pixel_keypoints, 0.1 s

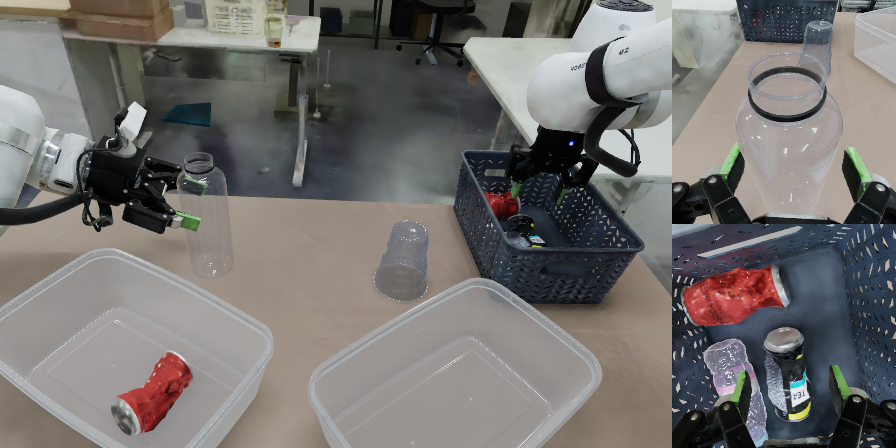R 367 -52 865, -3 68 73, 99 12 -8, 71. L -211 -27 743, 88 31 35, 10 61 -79, 83. Camera 573, 6 -79 -61

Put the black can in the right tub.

R716400522670470519715477522 L272429487347500485357440491
